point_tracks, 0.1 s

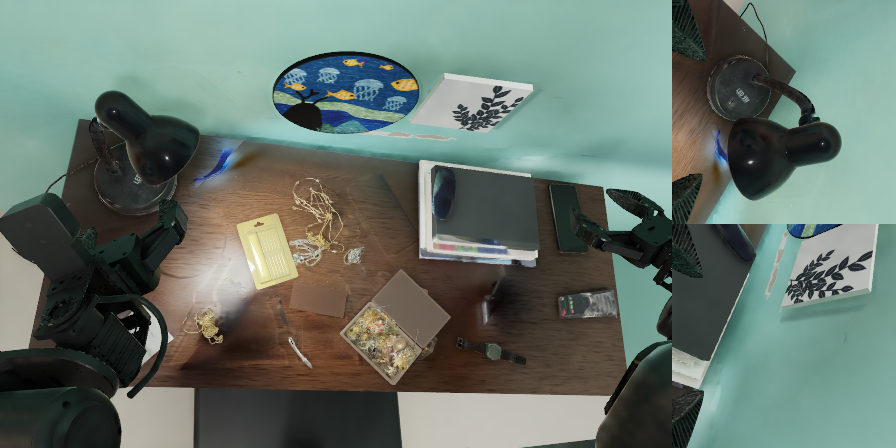R 454 -54 834, -48 -59 65, 87 -36 33, 95. L -283 -18 620, -24 -52 82, 92 -38 3, 95. Camera 885, 22 -26 -94
0: (639.2, 234.1, 0.756)
1: (557.8, 205.8, 0.815)
2: (600.7, 185.1, 0.853)
10: (118.2, 262.4, 0.522)
11: (170.1, 195.5, 0.622)
12: (92.6, 227.2, 0.619)

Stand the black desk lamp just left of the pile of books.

10: (115.3, 207.3, 0.490)
11: (158.3, 140.4, 0.586)
12: (85.3, 188.7, 0.586)
